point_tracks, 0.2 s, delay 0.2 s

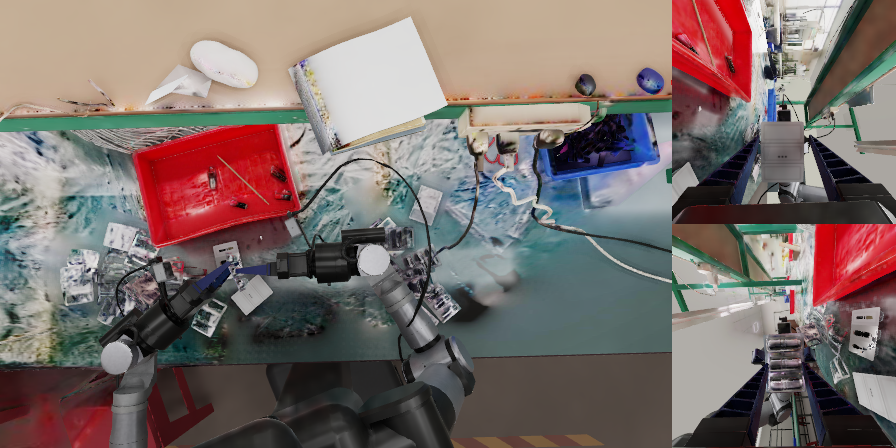R -204 100 902, -100 1 0, 1 8 100, 49. L -230 88 899, 71 -70 5, 0 -7 -100, 75. Camera 1071, 0 -8 -100
0: (297.6, 269.2, 0.901)
1: (238.9, 270.1, 0.867)
2: (246.2, 269.2, 0.936)
10: (190.2, 303.8, 0.893)
11: (224.3, 265.0, 0.852)
12: (235.6, 264.0, 0.947)

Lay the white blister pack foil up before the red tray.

0: (297.4, 269.2, 0.901)
1: (241.0, 269.9, 0.887)
2: (243.9, 269.6, 0.915)
10: (190.7, 303.8, 0.895)
11: (228.1, 264.5, 0.882)
12: (232.7, 264.1, 0.921)
